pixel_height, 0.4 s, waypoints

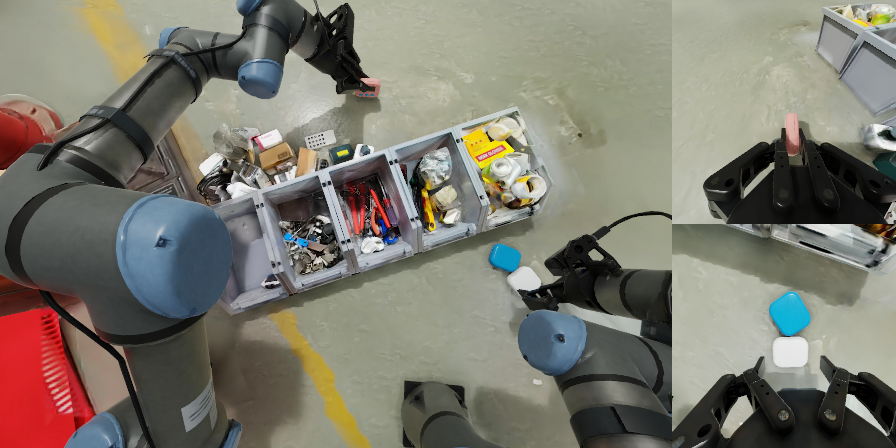R 437 603 -54, 0 100 0, 83 0 56, 83. L 52 597 450, 70 71 -4, -6 0 -100, 20. Camera 653, -4 99 14, 100 4 0

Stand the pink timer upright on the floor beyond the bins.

R524281011500500500496 L364085048500501500485
